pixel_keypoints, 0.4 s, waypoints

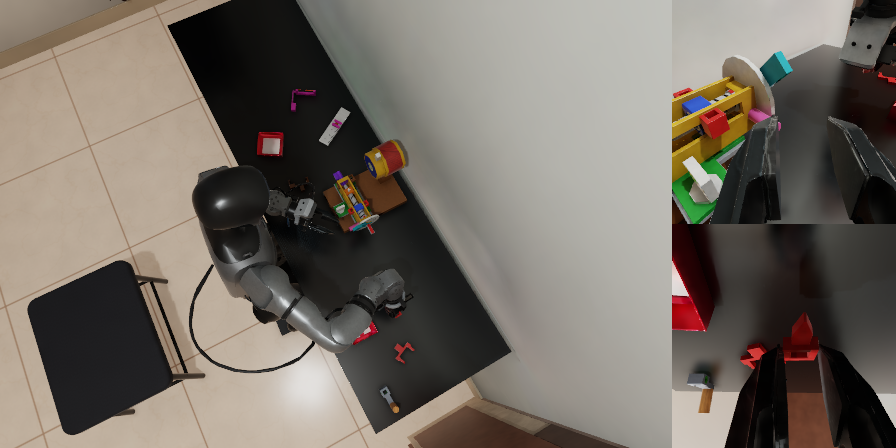R 166 241 1172, 21 57 79, 84 -52 15, 19. L -7 7 1175, 93 37 3, -35 90 -26, 29. Camera 1257, 0 -28 -96

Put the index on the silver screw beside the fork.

R562590479552596502558591499 L457480500496514501501494499
